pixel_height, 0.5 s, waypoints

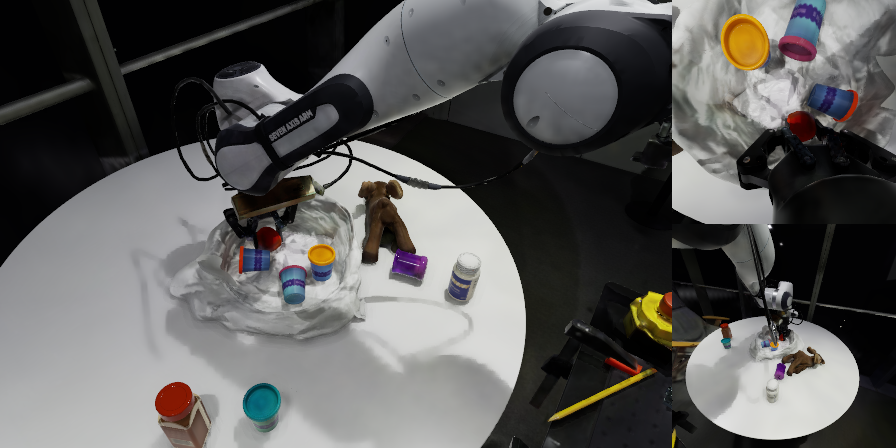R -136 581 623, 2 100 1, -91 3 -41, 46. Camera 608, 0 65 76, 100 0 0

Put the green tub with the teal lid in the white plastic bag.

R265230051499500502512
